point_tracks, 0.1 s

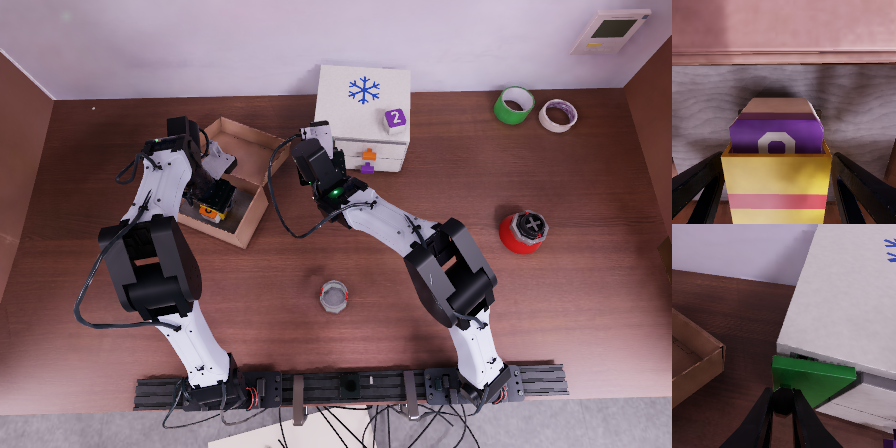R -42 -167 890, -14 -58 80, 98 -18 4, 15. L -281 -55 910, 4 28 96, 92 35 -14, 66. Camera 894, 0 -36 -93
0: (323.9, 176.7, 0.794)
1: (310.3, 152.7, 0.889)
2: (325.2, 150.1, 0.891)
10: (196.6, 181.0, 0.794)
11: (232.5, 207.0, 0.904)
12: (200.2, 194.4, 0.916)

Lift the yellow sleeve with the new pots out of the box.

0: (320.7, 174.9, 0.797)
1: (304.3, 150.3, 0.891)
2: (328.5, 147.6, 0.893)
10: (196.6, 181.1, 0.794)
11: (232.5, 207.0, 0.904)
12: (200.3, 194.4, 0.916)
